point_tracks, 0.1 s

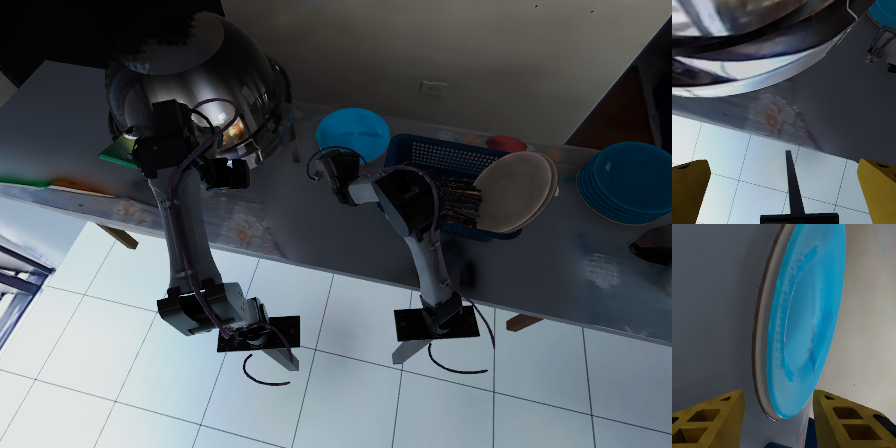R 44 -191 1106, 14 -51 85, 6 -85 -52, 40. L -258 -99 766, 2 3 100, 100 -5 -1, 93. Camera 934, -2 -47 -88
0: (345.2, 179.3, 1.005)
1: (348.9, 172.8, 1.122)
2: (350.5, 155.1, 1.091)
10: (196.1, 169.1, 0.646)
11: (244.3, 177.9, 0.765)
12: (193.5, 180.7, 0.767)

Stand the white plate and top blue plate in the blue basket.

0: (345.9, 180.0, 1.003)
1: (349.3, 174.4, 1.121)
2: (350.6, 156.4, 1.091)
